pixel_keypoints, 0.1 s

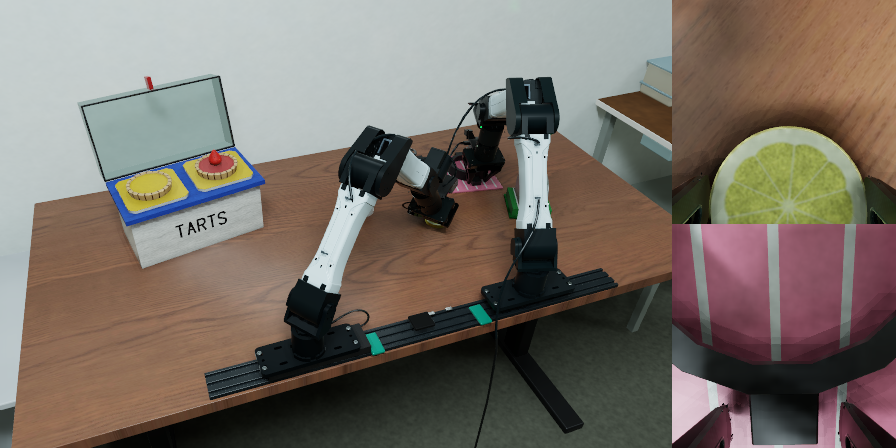R 399 -128 1643, -3 66 75, 99 -9 12, 48. L 263 -18 1515, 33 34 88, 83 34 -44, 69. Camera 922, 0 -79 -61

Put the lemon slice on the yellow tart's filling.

R651387500629437499652434499 L591465500614499502587484498
